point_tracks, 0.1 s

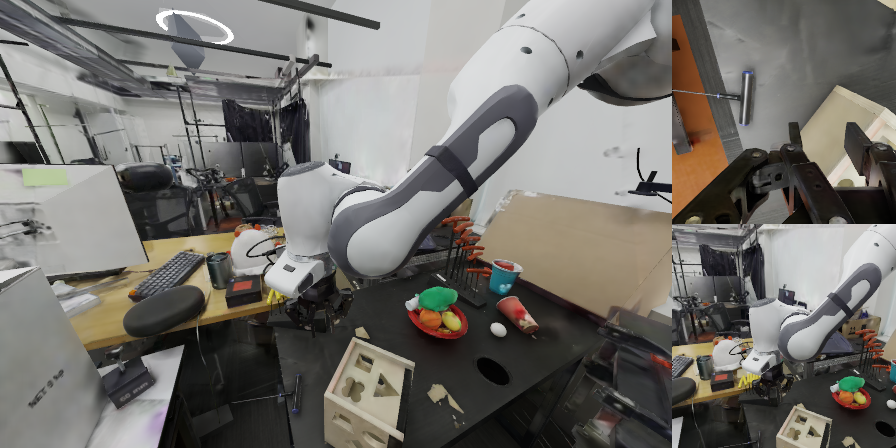R -28 226 457, 6 90 43, 98 -13 14, 35. Camera 564, 1 -94 -35
0: (317.6, 285.5, 0.405)
1: (310.3, 330.8, 0.453)
2: (335.3, 325.8, 0.461)

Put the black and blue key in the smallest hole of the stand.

0: (298.9, 299.1, 0.401)
1: (288.7, 345.1, 0.443)
2: (314.6, 343.1, 0.449)
